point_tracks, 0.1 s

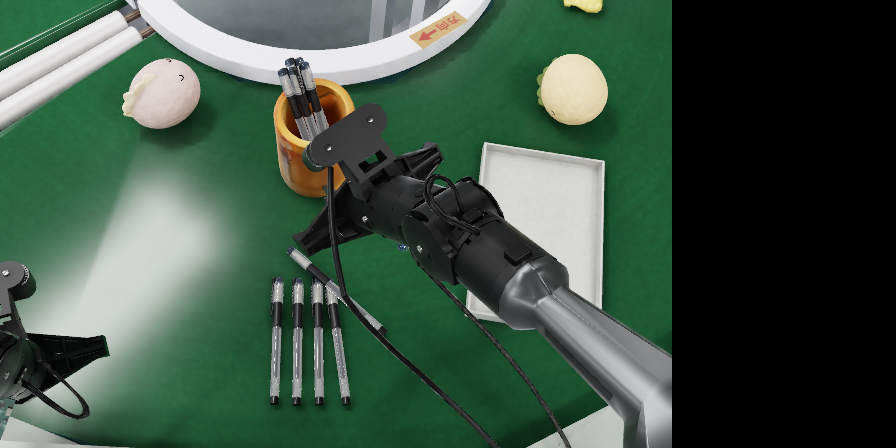R 6 -37 792, -39 -19 90, -80 56 -23, 23. L -308 152 785, -14 23 96, -95 23 -19, 9. Camera 850, 2 -45 -89
0: (396.4, 207.4, 0.684)
1: (358.9, 176.3, 0.797)
2: (325.4, 199.4, 0.787)
10: (-0.1, 366.9, 0.669)
11: (18.5, 377.2, 0.782)
12: (47.8, 369.5, 0.788)

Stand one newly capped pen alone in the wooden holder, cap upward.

0: (378.4, 218.9, 0.703)
1: (352.5, 208.8, 0.823)
2: (322.5, 233.5, 0.812)
10: (-0.1, 366.9, 0.669)
11: (18.4, 377.3, 0.782)
12: (47.7, 369.6, 0.788)
